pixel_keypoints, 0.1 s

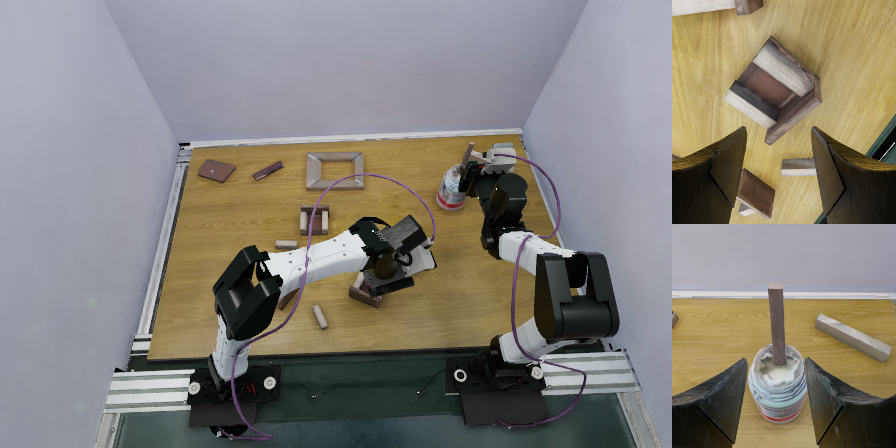R 344 -142 983, -7 -82 57, 100 -7 2, 46. L 96 137 939, 26 35 90, 25 88 -41, 52. Camera 970, -2 -53 -85

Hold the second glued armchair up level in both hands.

R649472500621417500649415500 L529564514536616504535569512
